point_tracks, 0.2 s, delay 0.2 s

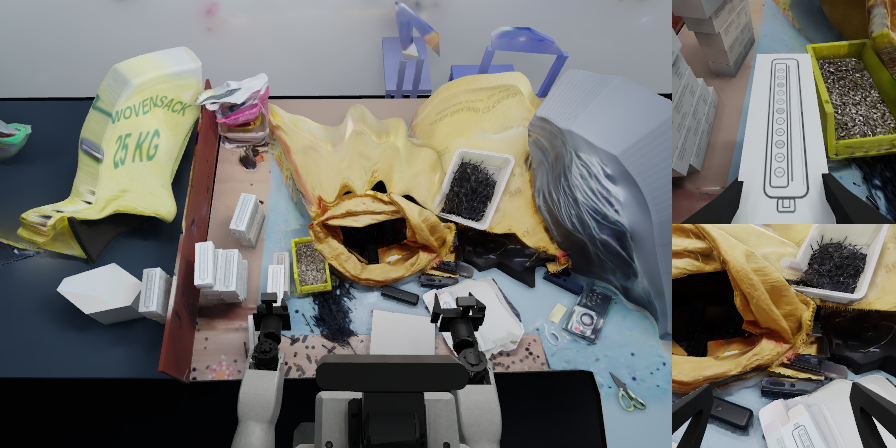R 319 199 1198, 0 -66 75, 100 -2 -1, 89. L -180 228 1307, -1 -54 84, 100 -2 0, 41. Camera 1388, -1 -47 -88
0: (462.8, 334.7, 1.108)
1: (433.2, 297.5, 1.199)
2: (473.3, 296.9, 1.197)
10: (270.8, 330.6, 1.206)
11: (285.6, 300.5, 1.307)
12: (265.2, 300.9, 1.307)

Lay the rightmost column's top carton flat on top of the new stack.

10: (264.8, 353.0, 1.175)
11: (277.8, 319.7, 1.276)
12: (258.9, 320.9, 1.275)
